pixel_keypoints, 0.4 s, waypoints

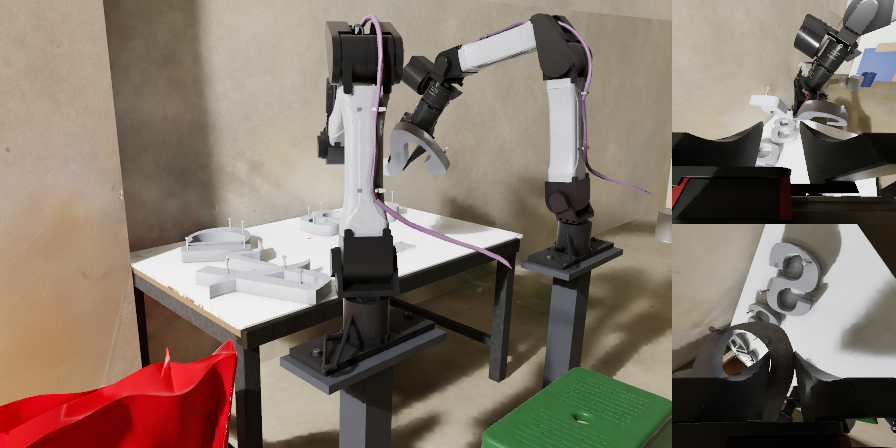R 145 -148 1407, -46 77 45, 86 51 1, 36. L 57 -205 1253, 29 -44 85, 96 16 -24, 58. Camera 378, 0 -96 -26

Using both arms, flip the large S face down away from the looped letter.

R615384460588428494596431496 L506359475541335477501327476
